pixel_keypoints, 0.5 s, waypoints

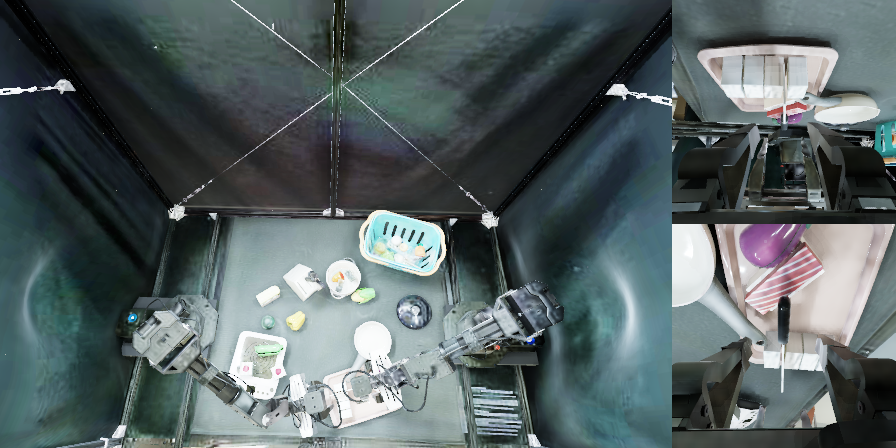R 100 462 1058, -39 49 78, 28 87 -41, 50. L -23 491 1038, 74 9 67, -27 -87 41, 42. Camera 1244, 2 -44 -90

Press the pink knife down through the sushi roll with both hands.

R554730493529725492536757495 L460776491492746490497775493
